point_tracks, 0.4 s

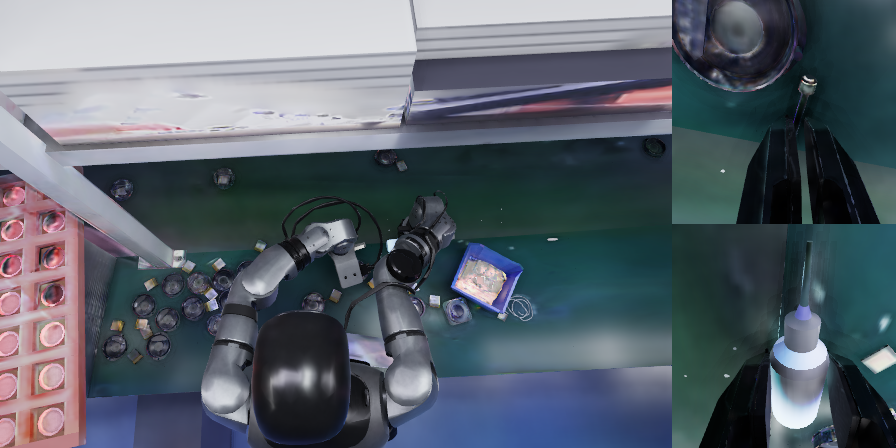R 156 48 1038, -16 41 90, 12 91 -39, 29. L 5 69 1031, -2 29 96, -95 29 -10, 6. Camera 1000, 0 -36 -93
0: (420.2, 223.7, 0.930)
1: (401.3, 235.1, 1.047)
2: (405.1, 254.7, 1.028)
10: (339.4, 241.1, 0.916)
11: (332.9, 255.6, 1.030)
12: (343.4, 252.3, 1.032)

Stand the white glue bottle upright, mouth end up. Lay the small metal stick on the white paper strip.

0: (420.9, 220.9, 0.920)
1: (402.7, 233.6, 1.036)
2: (406.0, 249.2, 1.022)
10: (339.4, 242.3, 0.918)
11: (333.6, 256.8, 1.032)
12: (341.8, 254.3, 1.034)
